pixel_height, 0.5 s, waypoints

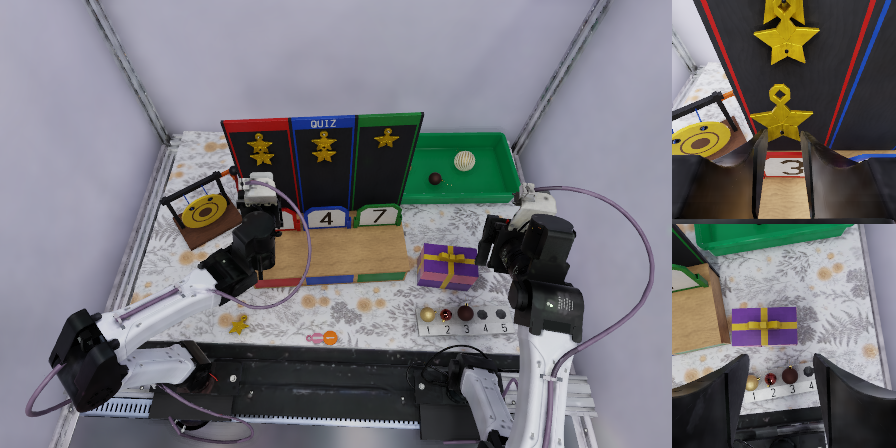R 325 695 362, 11 57 81, 99 0 -14, 58. L -158 723 500, -9 8 99, 99 5 9, 31. Camera 999, 0 86 51, 100 -1 0

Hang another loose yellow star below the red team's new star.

R498246305500500500501 L262188299507502496488
